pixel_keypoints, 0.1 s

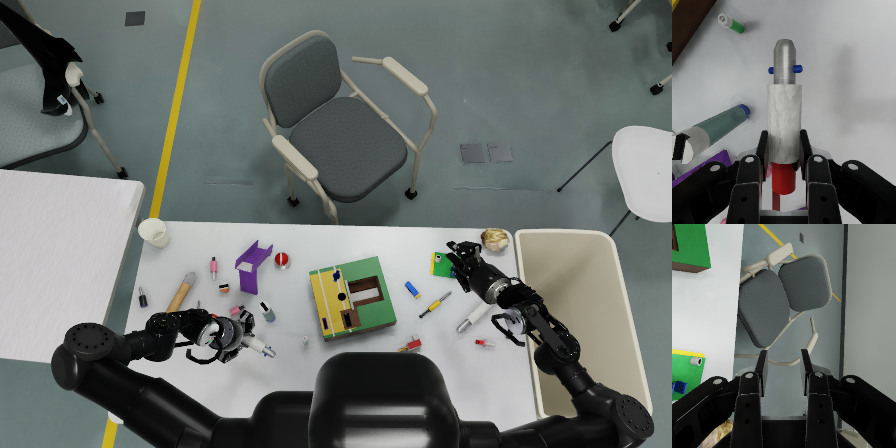R 287 66 1162, -41 -48 78, -4 -84 -54, 32. L -233 302 1229, 20 31 93, -50 85 -18, 28. Camera 1372, 0 -41 -91

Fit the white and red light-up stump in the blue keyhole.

R640580481606556483606534488 L398660484414669489419660484
